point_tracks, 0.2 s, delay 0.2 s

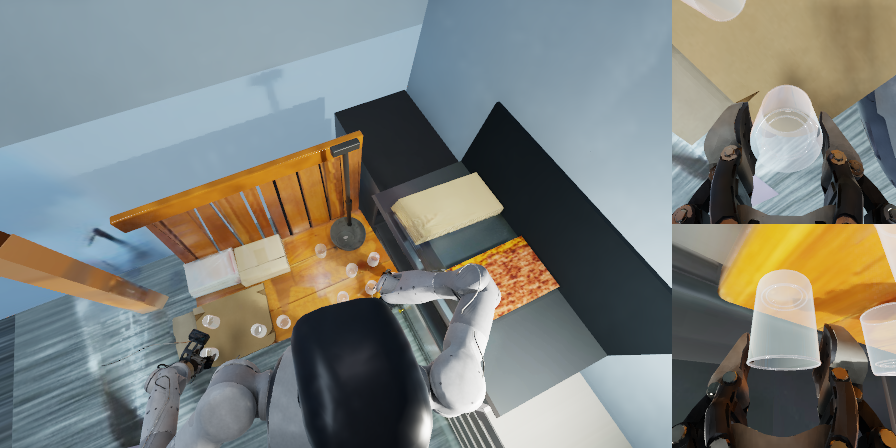R 257 241 1326, 21 3 98, -88 -42 20, 53. L -506 515 1178, 14 2 99, 95 28 -14, 51. Camera 1359, -1 -42 -91
0: (393.1, 282.2, 1.208)
1: (401.2, 281.7, 1.318)
2: (386.1, 274.2, 1.333)
10: (189.7, 367.5, 1.059)
11: (216.6, 356.7, 1.173)
12: (200.7, 350.7, 1.183)

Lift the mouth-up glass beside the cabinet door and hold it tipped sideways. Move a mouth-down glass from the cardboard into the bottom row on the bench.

0: (393.2, 282.2, 1.208)
1: (397.1, 279.6, 1.323)
2: (390.3, 276.3, 1.329)
10: (189.6, 366.4, 1.048)
11: (212.5, 354.2, 1.164)
12: (205.6, 351.3, 1.169)
